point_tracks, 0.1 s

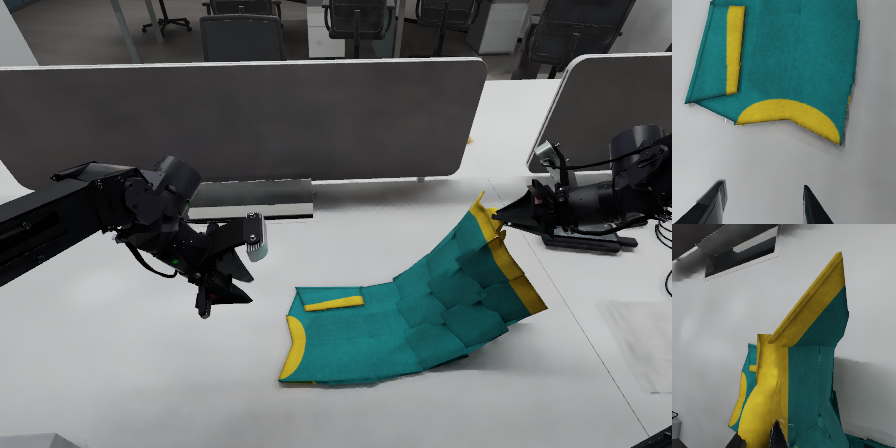R 263 -10 564, -68 12 72, 70 40 60, 12. L -140 99 549, 54 56 63, 18 66 -73, 40. Camera 621, 0 -72 -69
0: (591.9, 205.5, 0.478)
1: (496.9, 213.5, 0.555)
2: (505.3, 221.6, 0.574)
10: (182.0, 248.3, 0.473)
11: (245.0, 304.0, 0.527)
12: (245.5, 273.3, 0.570)

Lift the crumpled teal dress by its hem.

0: (596.8, 214.9, 0.508)
1: (506.3, 221.3, 0.584)
2: (510.6, 225.5, 0.597)
10: (205.8, 243.3, 0.488)
11: (262.5, 299.0, 0.543)
12: (262.8, 269.5, 0.585)
